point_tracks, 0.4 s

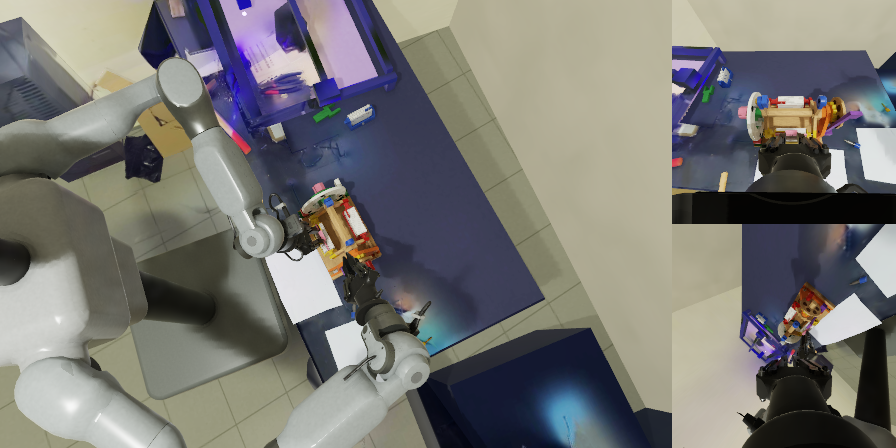R 24 76 1024, -29 -55 78, -49 79 38, 14. L -44 34 1237, 44 0 90, 46 86 -22, 27. Camera 1344, 0 -25 -97
0: (364.7, 292.4, 0.930)
1: (350.4, 251.5, 1.017)
2: (343.0, 262.8, 1.030)
10: (297.8, 237.7, 1.129)
11: (324.0, 243.8, 1.231)
12: (316.3, 229.0, 1.242)

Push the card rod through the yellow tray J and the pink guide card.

0: (364.7, 292.5, 0.930)
1: (350.4, 251.5, 1.017)
2: (343.0, 262.8, 1.030)
10: (298.2, 238.9, 1.138)
11: (322.0, 240.5, 1.243)
12: (318.8, 234.3, 1.248)
